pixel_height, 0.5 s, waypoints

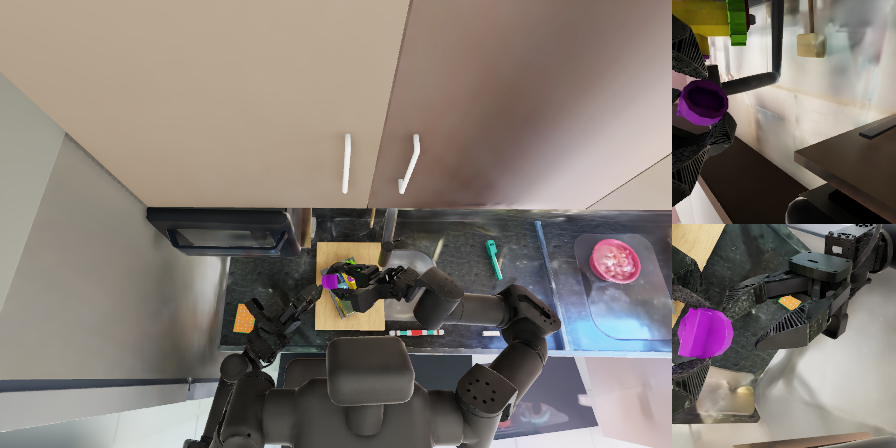R -4 1046 255, -73 66 18, -27 -52 81, 47. L -37 1048 241, 68 -30 66, -24 -95 -18, 60. Camera 1347, 1 92 39, 100 -1 0

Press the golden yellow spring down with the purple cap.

R333280306518452464454 L320286300500500500501
